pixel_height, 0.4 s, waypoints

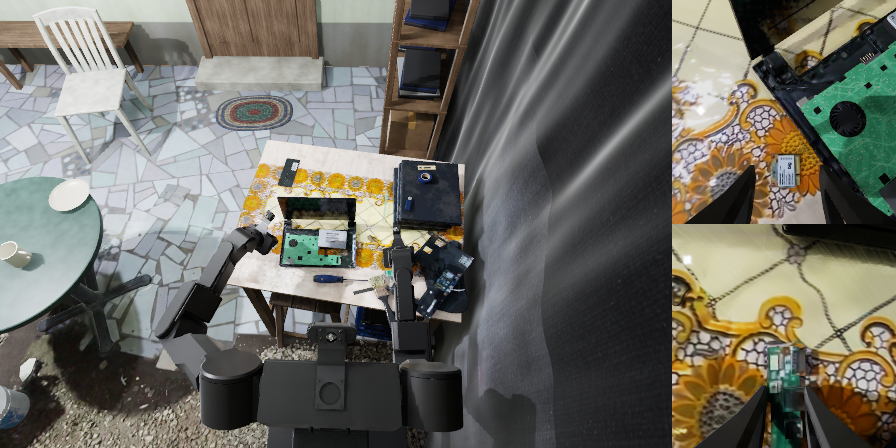R 196 1250 604, 8 87 48, 99 -10 3, 25. L -247 1212 655, 35 81 46, 79 0 -61, 44. Camera 1265, -1 86 51, 100 2 0

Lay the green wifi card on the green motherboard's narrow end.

R396253023500499500475 L271239053500500500501
